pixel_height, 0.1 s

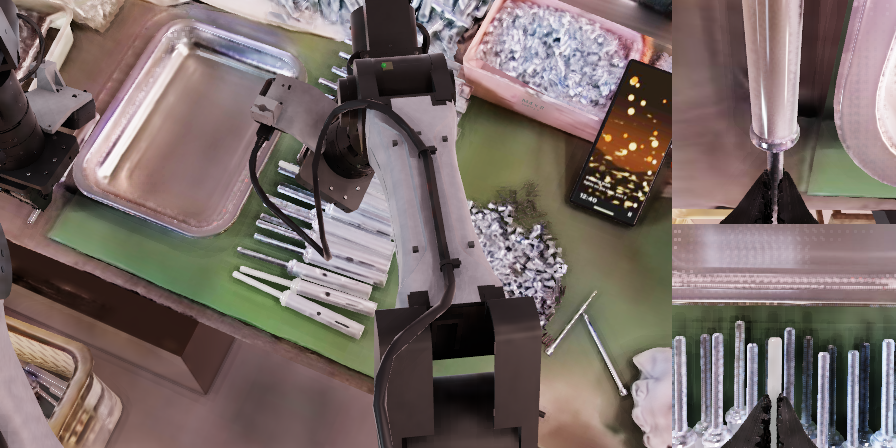R -24 759 394, -42 89 18, 40 0 92, 5. L -312 790 380, -2 99 -15, 94 -3 -35, 5. Camera 813, 0 91 41, 100 0 0

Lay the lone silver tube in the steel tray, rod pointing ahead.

R310150113497503503495 L039163083505486499495
